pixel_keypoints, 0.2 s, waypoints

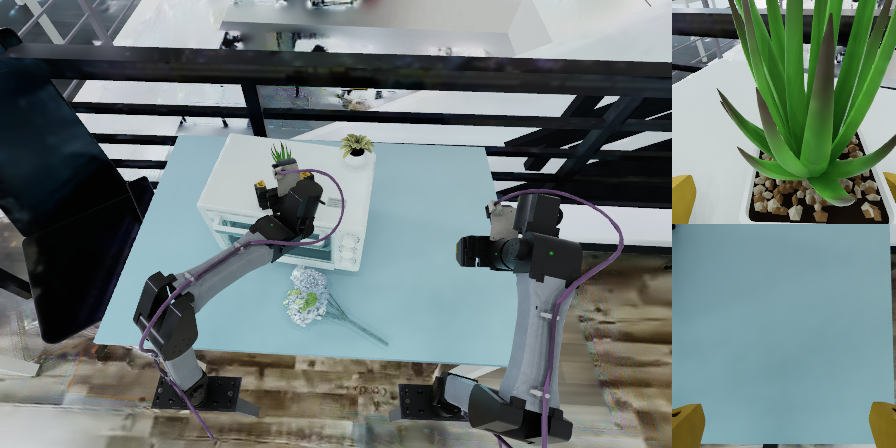R 324 62 749, 1 6 100, 100 4 -1, 79. L -135 -111 866, -33 -67 67, 95 -25 21, 89. Camera 979, 1 -53 -85

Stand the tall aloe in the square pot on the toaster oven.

R675545500623541500671544500 L461474495471420491431434499
